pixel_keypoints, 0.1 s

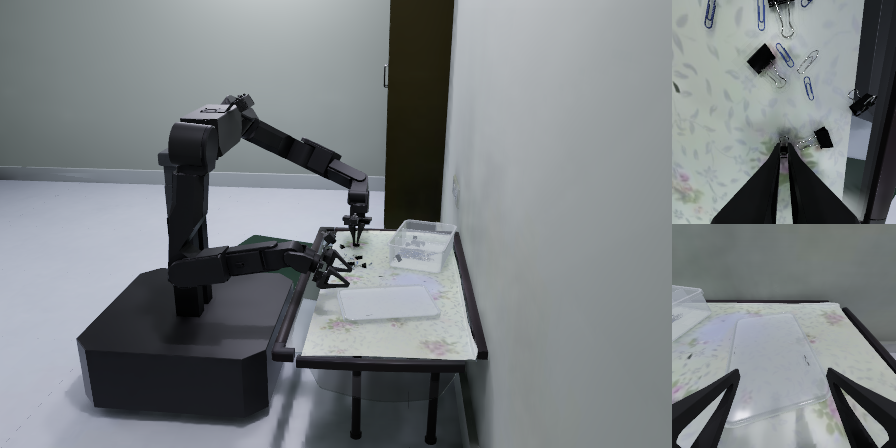R 31 150 1700, 92 38 3, -10 33 -94, 99. L 73 63 2164, -5 99 15, -99 -7 15, 9. Camera 828, 0 -94 -34

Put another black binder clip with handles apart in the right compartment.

R472555500 L527465486524514486529514487
